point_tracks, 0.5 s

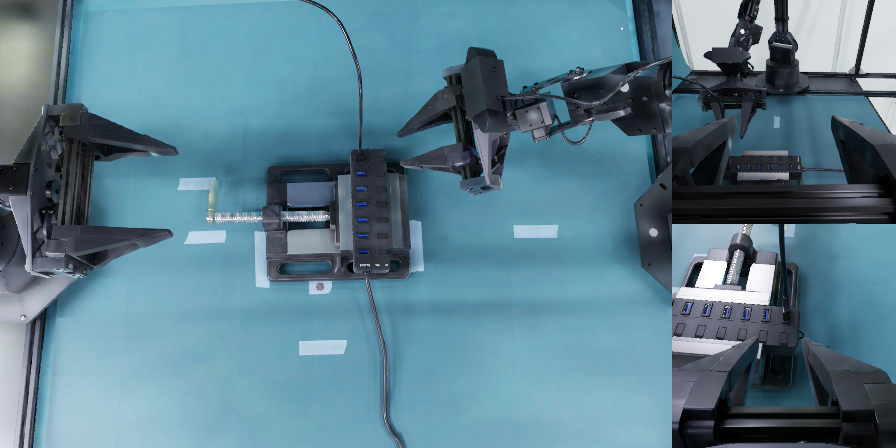R 94 -97 736, -84 20 51, -11 -97 21, 33. L -163 -30 529, 100 -1 0, 1 97 -24, 70. Camera 799, -4 -22 -98
0: (505.9, 118.6, 0.675)
1: (414.1, 166.7, 0.730)
2: (408.5, 126.9, 0.742)
10: (20.9, 192.8, 0.529)
11: (151.7, 240.1, 0.519)
12: (157.5, 143.6, 0.540)

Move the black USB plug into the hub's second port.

0: (500.8, 116.5, 0.675)
1: (409.1, 164.4, 0.730)
2: (403.4, 124.7, 0.740)
10: (20.8, 192.8, 0.529)
11: (151.6, 240.1, 0.518)
12: (157.5, 143.5, 0.540)
